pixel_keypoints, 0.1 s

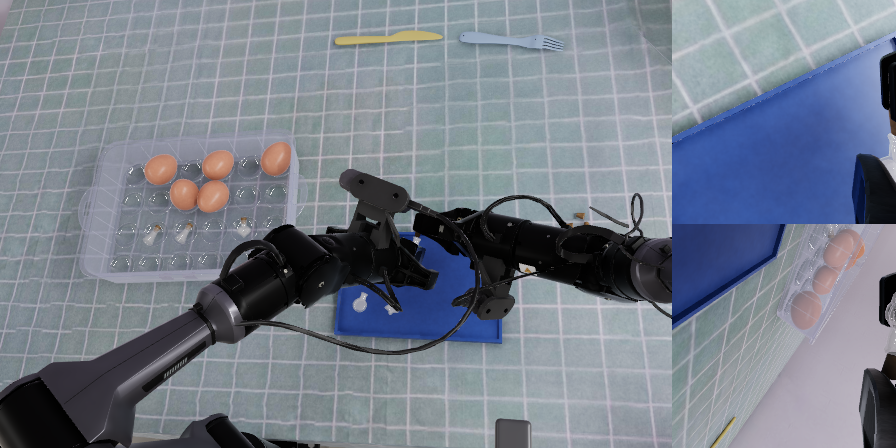R 110 1 802, -76 -19 63, -62 -9 -78, 7. L 89 34 803, 58 -2 82, 77 35 -54, 19. Camera 863, -21 -38 -90

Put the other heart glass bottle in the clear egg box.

R680532500594502497586499502 L520543499586540501563526497
